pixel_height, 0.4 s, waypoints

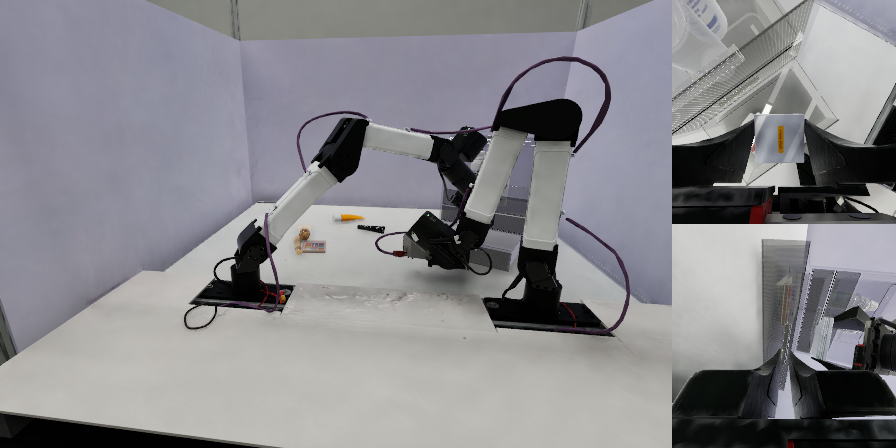R 325 352 857, 28 27 92, 5 -96 26, 10. L 395 287 920, 73 65 22, 30 -1 -95, 72. Camera 403, 0 32 95, 100 0 0

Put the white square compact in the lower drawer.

R461248050500500500490 L490220108501492497484
